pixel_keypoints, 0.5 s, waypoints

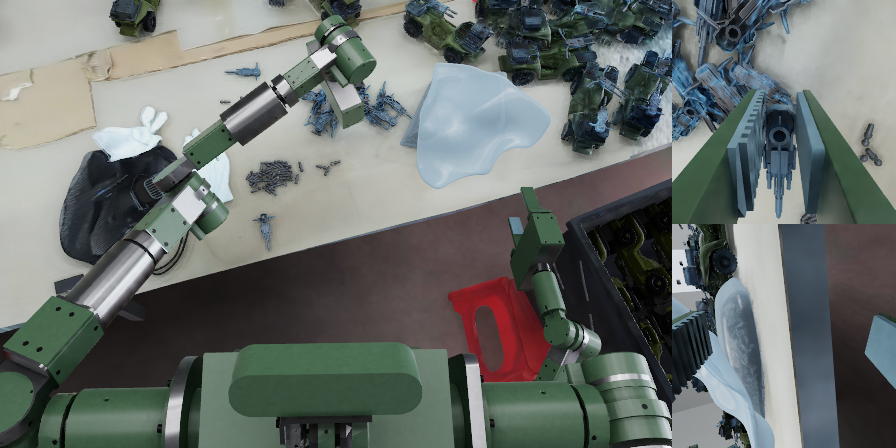R 378 -32 1154, -2 -77 64, -3 64 77, 86. L 4 -234 1151, 4 23 97, 42 88 -22, 16. Camera 1099, 1 -31 -95

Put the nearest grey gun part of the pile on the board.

R698547500691450500677501500 L439239530448289530447276526
